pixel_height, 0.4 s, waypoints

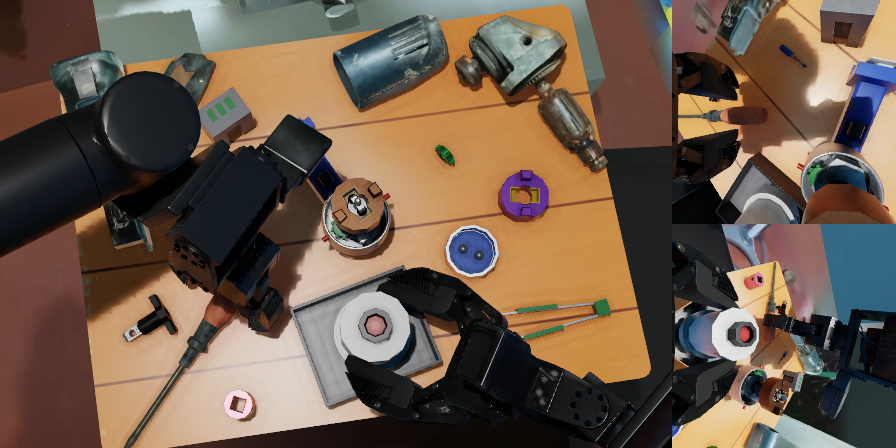R 28 942 86, -79 51 36, 41 -1 91, 65. L -114 987 118, -11 98 -17, 83 0 -55, 44. Camera 1016, 0 98 19, 100 0 0

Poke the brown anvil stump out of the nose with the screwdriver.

R365325074500500500487 L225302019500500500497
